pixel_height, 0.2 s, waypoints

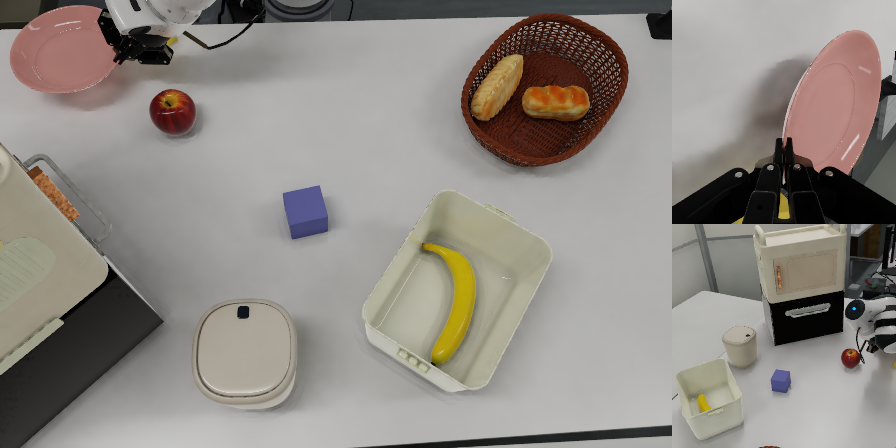R -367 780 682, -63 76 13, -75 -65 14, 4. Camera 858, 1 91 42, 100 -2 0

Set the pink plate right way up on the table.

R128053089499499499496
